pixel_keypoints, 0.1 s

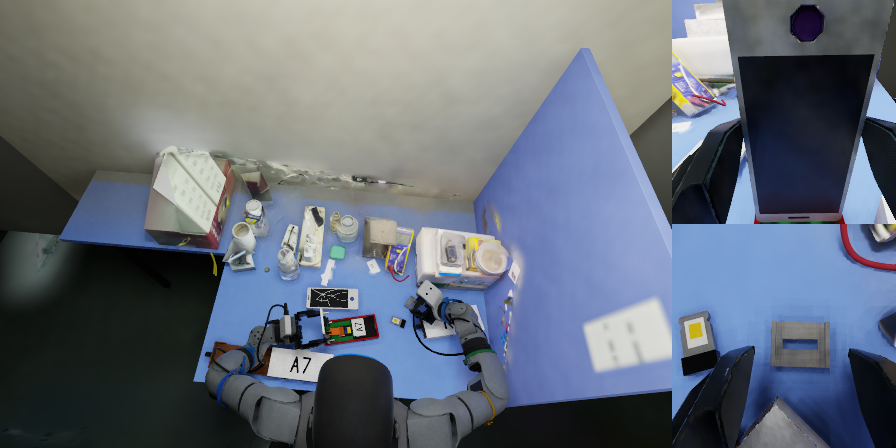R 243 238 1006, -49 3 87, 65 -66 39, 53. L -35 276 905, 99 -17 -1, 14 87 -48, 64. Camera 1026, 2 -50 -87

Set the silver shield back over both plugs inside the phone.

R610631505572635504587605507 L444664500489674503485633497
